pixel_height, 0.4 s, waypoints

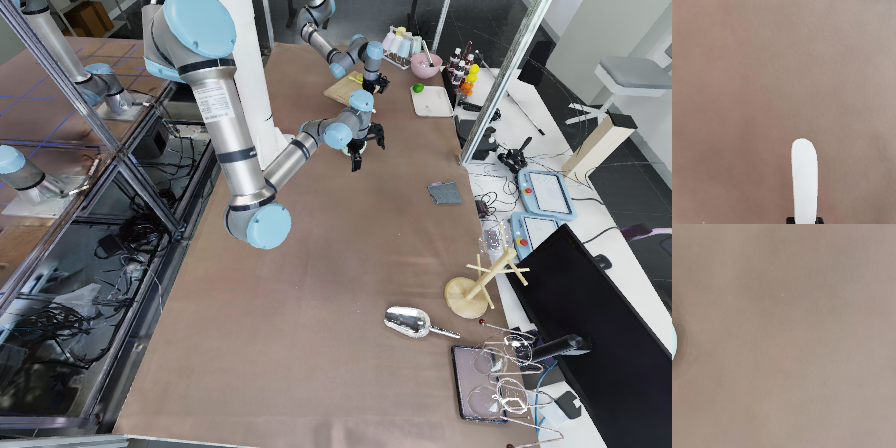R 73 810 874, -4 98 17, 17 18 -97, 87. L 173 926 1442, -4 100 6, -52 3 -85, 14. Camera 1005, 1 82 57, 100 -1 0

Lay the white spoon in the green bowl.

R352162195500500500501 L365123103495500494486
